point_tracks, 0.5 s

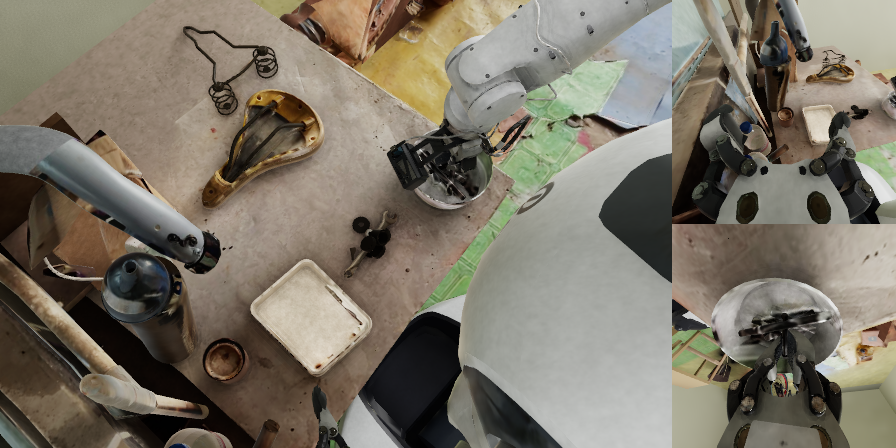R 197 -106 988, 0 35 94, -39 -86 32, 6. L -80 222 634, -61 -65 45, 79 -56 25, 120. Camera 929, 0 -34 -94
0: (465.6, 127.3, 0.876)
1: (454.1, 168.9, 0.984)
2: (447.1, 156.1, 0.993)
10: (329.4, 522.2, 0.580)
11: (314.4, 385.3, 0.651)
12: (209.7, 468.0, 0.616)

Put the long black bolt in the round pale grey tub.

0: (464.5, 129.3, 0.882)
1: (452.5, 168.9, 0.991)
2: (447.2, 159.3, 0.997)
10: (329.3, 522.2, 0.580)
11: (314.2, 385.3, 0.651)
12: (209.6, 468.2, 0.616)
